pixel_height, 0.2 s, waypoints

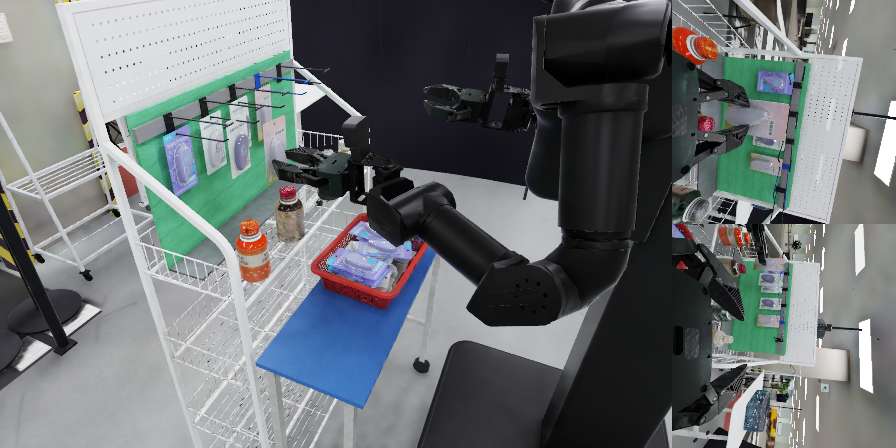R 205 340 1123, -96 -7 28, 29 -9 95, 89. L -117 394 868, -86 1 52, 51 -13 85, 33. Camera 618, 0 54 84, 100 0 0

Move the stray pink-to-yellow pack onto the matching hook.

L290151226500505499486
